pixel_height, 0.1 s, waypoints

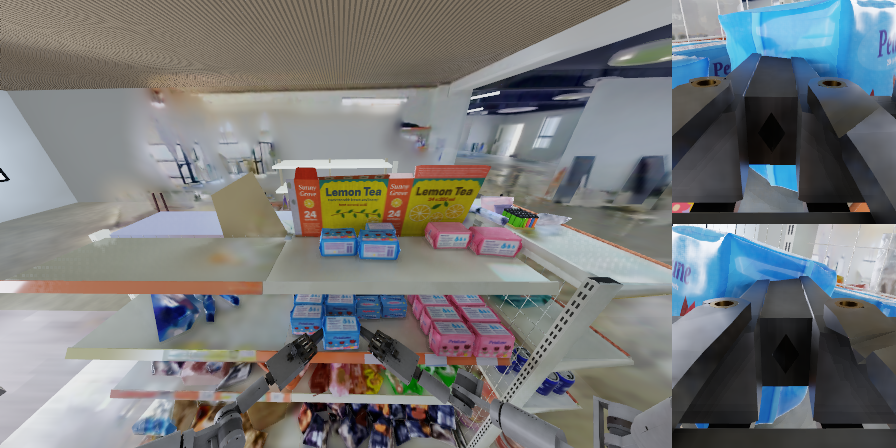R 94 699 478, -79 -13 60, 62 -18 76, 0. L -67 703 473, 74 -5 68, 68 8 -73, 0. Base. Camera 779, -1 44 90, 100 1 0

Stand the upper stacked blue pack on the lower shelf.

R362330080500500500500 L321332076500500500500 B499499500
